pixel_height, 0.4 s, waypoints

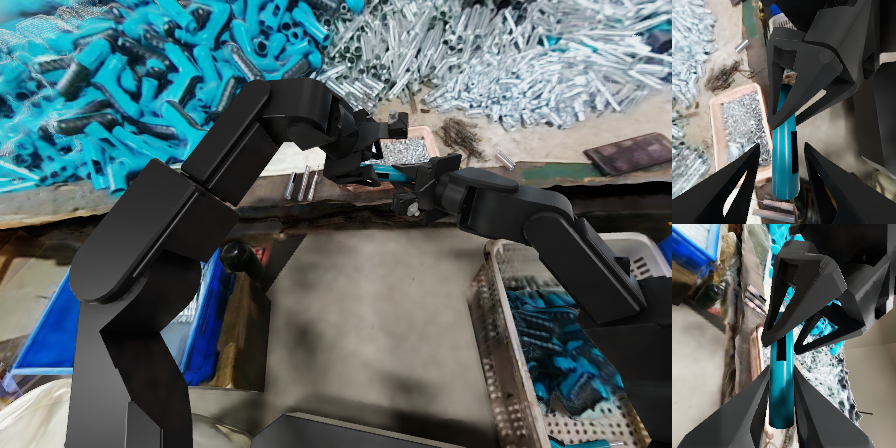R 70 431 340, -66 35 66, 10 -83 55, 24. L 32 424 348, 55 83 8, -16 20 -97, 50. Camera 1149, -7 86 50, 100 8 0

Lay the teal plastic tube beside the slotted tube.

R398174718500500500476 L375171721499499502450
